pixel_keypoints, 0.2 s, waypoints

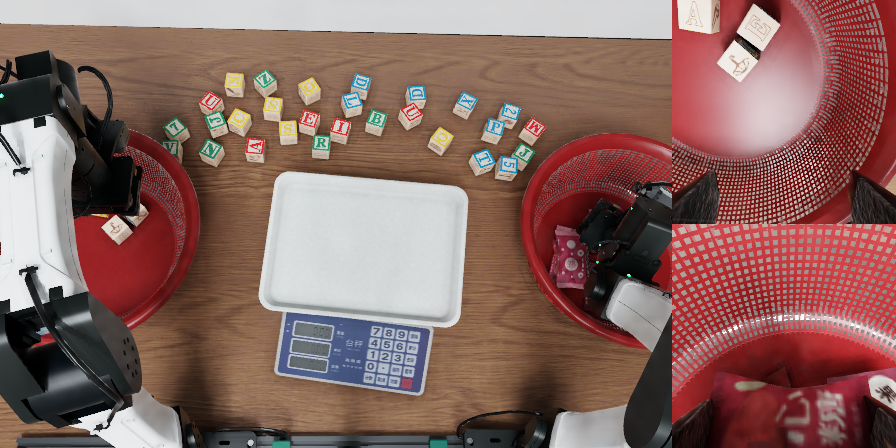R 463 -6 920, 45 -39 80, 82 54 -19, 69. L -303 -22 773, -3 36 93, 100 0 4, 62. Camera 913, 4 -35 -94

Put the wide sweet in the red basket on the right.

R785538494764466491812507494 L244416500310476500246475500
